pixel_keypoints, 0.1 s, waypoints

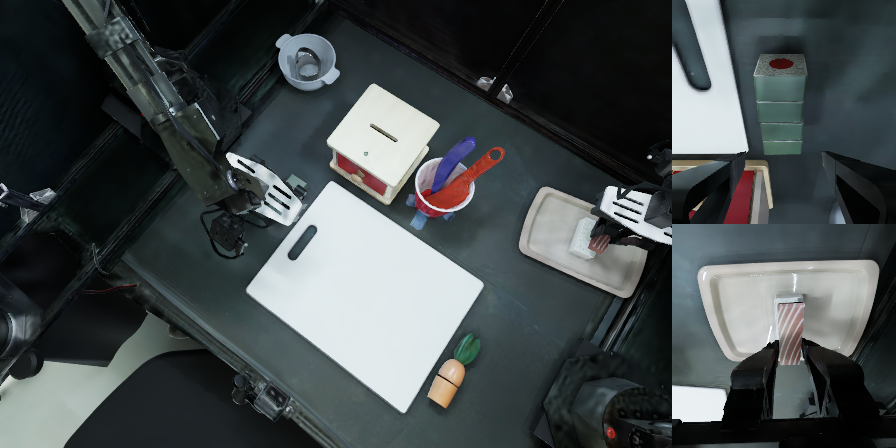R 472 21 641, 2 23 97, 90 42 -12, 24. L -92 -71 671, 24 -9 97, -81 -57 15, 59. Camera 703, -2 -24 -97

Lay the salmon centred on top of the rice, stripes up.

R823494507761516503771522508 L422440500433425501468462499
